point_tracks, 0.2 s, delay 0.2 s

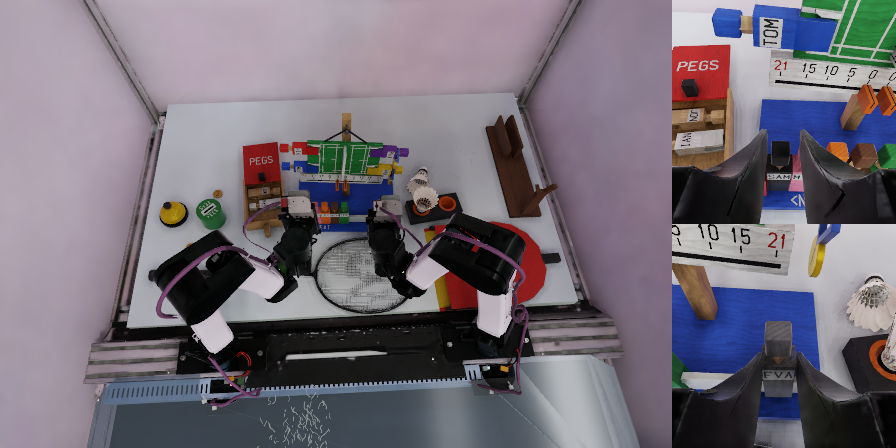R 113 -36 1043, -2 -82 57, 100 -4 -3, 24. L -78 -55 992, 1 -87 49, 100 -2 -6, 23. Camera 978, -2 -47 -88
0: (384.2, 250.5, 0.975)
1: (371.8, 210.4, 1.043)
2: (388.9, 209.6, 1.042)
10: (301.5, 245.9, 0.934)
11: (312.7, 201.3, 0.991)
12: (295.3, 201.8, 0.994)

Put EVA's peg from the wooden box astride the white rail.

0: (384.0, 252.0, 0.981)
1: (375.8, 212.0, 1.049)
2: (383.6, 211.6, 1.049)
10: (301.5, 245.9, 0.934)
11: (312.6, 201.3, 0.991)
12: (295.5, 201.8, 0.994)
